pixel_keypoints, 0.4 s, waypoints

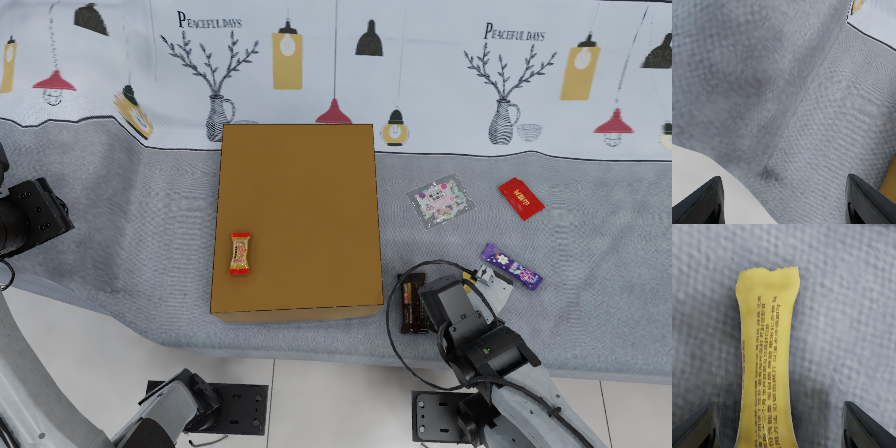R 225 154 768, 25 -10 96, 86 48 -17, 61. L -382 -8 552, -24 -12 96, 88 -45 16, 60. Camera 806, 0 -34 -94

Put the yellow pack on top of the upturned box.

R626657529602606525645642525 L153509500234469500168513499
